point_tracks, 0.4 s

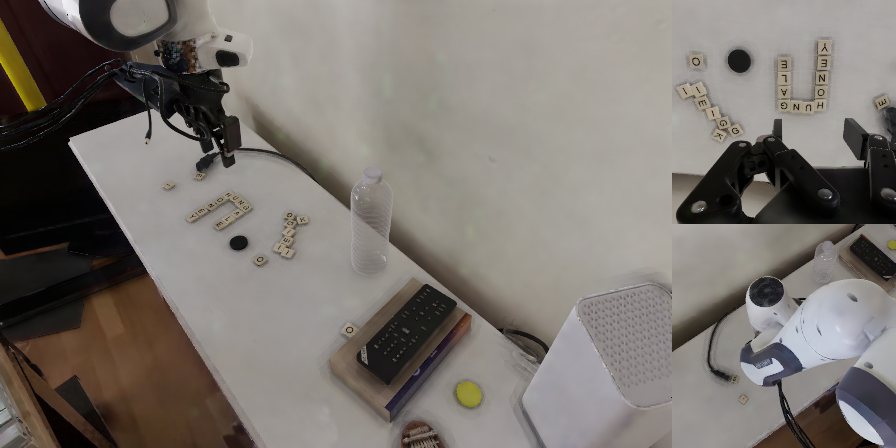R -207 -122 765, 3 70 71, -73 -47 49, 60. Camera 575, -3 -71 -70
0: (201.2, 91.8, 0.679)
1: (232.3, 163.7, 0.745)
2: (205.1, 145.8, 0.785)

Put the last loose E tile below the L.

0: (203.8, 94.8, 0.684)
1: (233.4, 166.7, 0.749)
2: (206.1, 148.8, 0.788)
